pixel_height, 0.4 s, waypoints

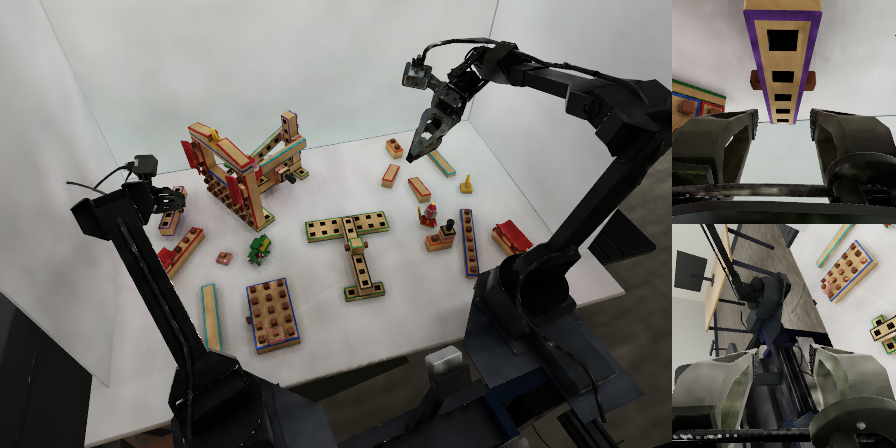R 140 460 560, -62 48 -62, 10 83 54, 43. L -461 767 737, 0 70 71, -100 2 -2, 43. Camera 828, -1 76 65, 100 1 0

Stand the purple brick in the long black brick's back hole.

R414153368500500500500 L176201033500501500501
